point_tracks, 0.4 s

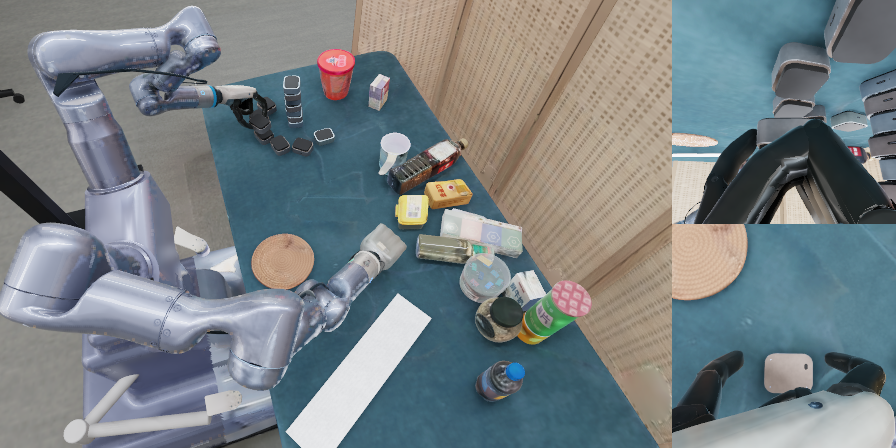R 68 61 943, -35 21 91, 66 -63 40, 72, tips 7 84 131, -2 143 145, -13 80 91, -31 83 85, -46 81 73. L -231 -298 1167, 56 73 40, 60 -68 41, 46, tips 13 93 120, 31 132 139, 33 73 86, 42 80 64, 57 79 56. Camera 907, 0 -53 -85
0: (388.6, 241.0, 0.833)
1: (352.2, 262.8, 0.925)
2: (376.9, 237.2, 0.961)
3: (0.007, 0.084, 0.131)
4: (-0.002, 0.143, 0.145)
5: (-0.013, 0.080, 0.091)
6: (-0.031, 0.083, 0.085)
7: (-0.046, 0.081, 0.073)
10: (229.6, 86.4, 1.119)
11: (264.5, 115.5, 1.181)
12: (248.9, 128.6, 1.153)
13: (0.013, 0.093, 0.120)
14: (0.031, 0.132, 0.139)
15: (0.033, 0.073, 0.086)
16: (0.042, 0.080, 0.064)
17: (0.057, 0.079, 0.056)

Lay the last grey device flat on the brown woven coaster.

0: (391.1, 244.4, 0.838)
1: (354.8, 267.8, 0.928)
2: (381.2, 240.0, 0.967)
4: (-0.002, 0.142, 0.145)
10: (223.3, 75.0, 1.154)
11: (255.3, 105.6, 1.212)
12: (244.8, 114.3, 1.192)
14: (0.031, 0.131, 0.139)
